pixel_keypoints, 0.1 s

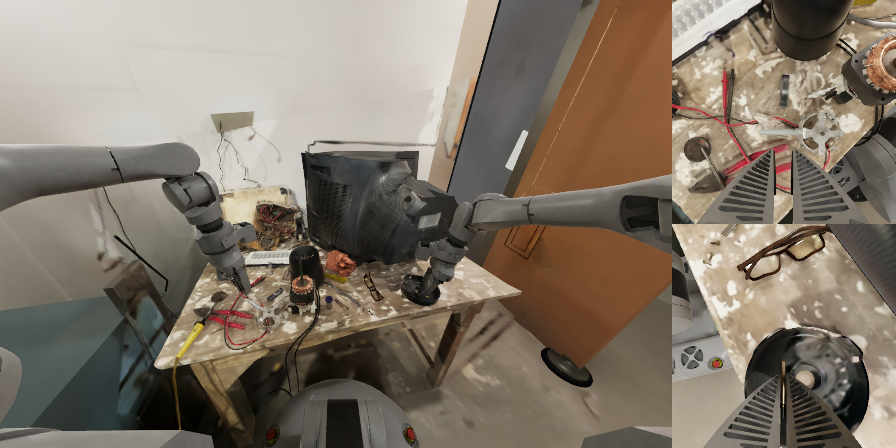R 323 258 728, -22 84 50, 23 -46 86, 3. L -290 205 611, 7 83 55, 85 24 -47, 19. Base. Camera 589, 1 -89 -45

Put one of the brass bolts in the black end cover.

R600569500586605506585602493 L395556500412599504406594497 B500500500
